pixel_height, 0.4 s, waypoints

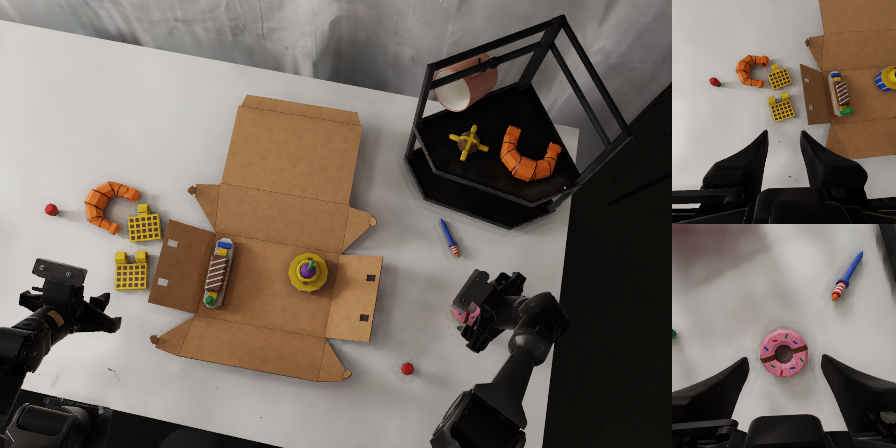R 266 1239 190, -27 94 19, 58 0 81, 94. L -416 1110 193, 14 86 48, 96 0 -28, 43. Camera 1272, 0 96 28, 100 0 0

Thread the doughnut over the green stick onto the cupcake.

R473308020501500501501 L092296162500500500499
